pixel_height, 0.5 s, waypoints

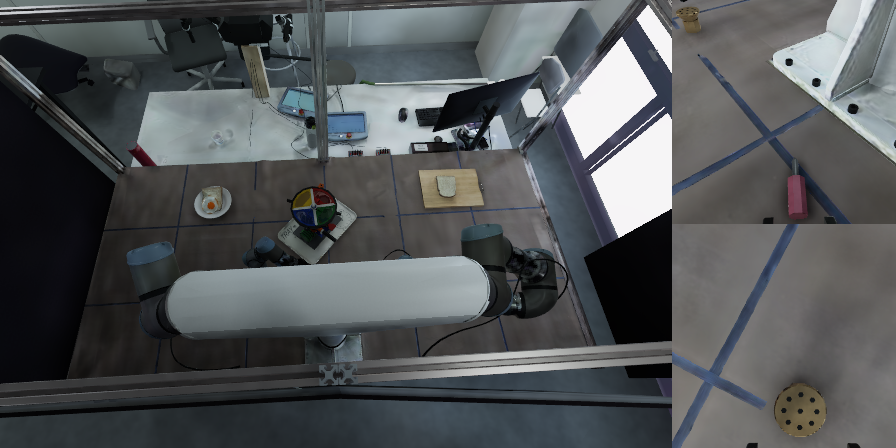R 273 1577 411, 0 100 0, -85 0 -52, 62. L -138 1613 435, 61 71 -36, -52 0 -86, 35. Camera 1651, 0 91 42, 100 0 0

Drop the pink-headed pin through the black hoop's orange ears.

R394285074500500500501 L310283044500500500499
